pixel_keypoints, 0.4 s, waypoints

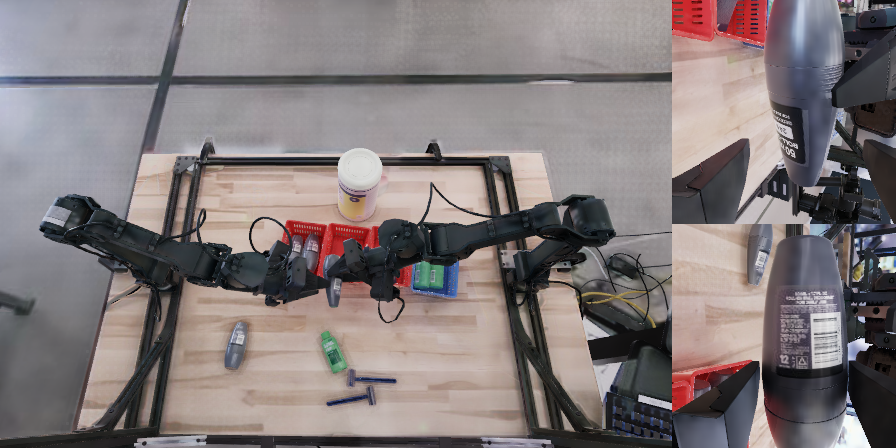R 2 111 886, -88 34 32, -44 -37 -82, 45. L -38 137 864, 91 19 37, 41 -37 -83, 59. Camera 1050, -1 -41 -91

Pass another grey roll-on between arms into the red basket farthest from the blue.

R551550500506581493496571507 L444587516504592519490604512
